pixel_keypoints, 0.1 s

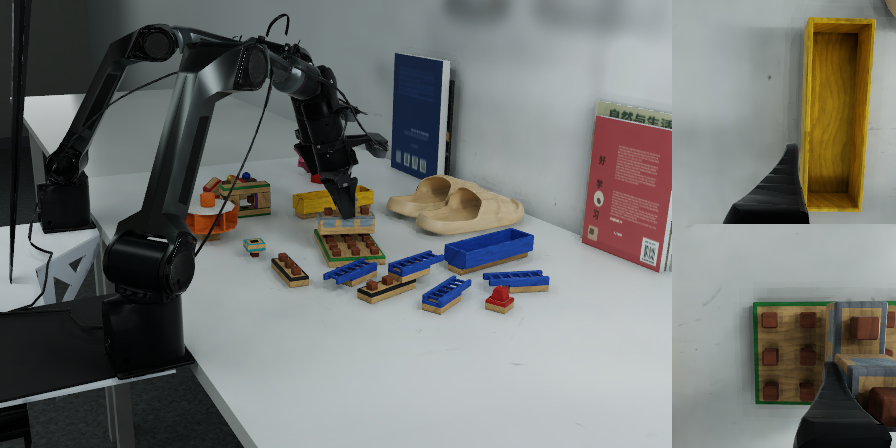R 18 -26 1318, 24 91 34, 18 30 -94, 31. L -21 -103 1520, 22 88 42, 50 27 -83, 70. Camera 451, 1 -95 -30

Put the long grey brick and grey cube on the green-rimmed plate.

R495376497512472486513478508 L475338500500429502480416498
